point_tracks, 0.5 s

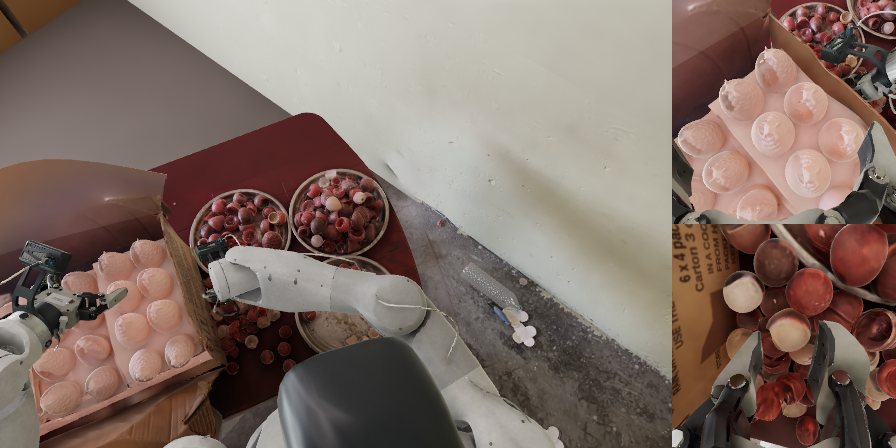R -256 171 1150, -28 29 92, 88 -31 37, 35. L -440 99 871, 24 -46 86, 95 28 -12, 126. Camera 1169, -1 -42 -91
0: (234.0, 286.3, 1.040)
1: (218.9, 299.0, 1.140)
2: (240.8, 290.6, 1.160)
10: (45.9, 319.0, 0.769)
11: (131.9, 289.5, 0.863)
12: (60.7, 266.3, 0.880)

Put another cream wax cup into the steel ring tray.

0: (233.7, 286.8, 1.048)
1: (219.0, 299.1, 1.148)
2: (240.4, 290.9, 1.168)
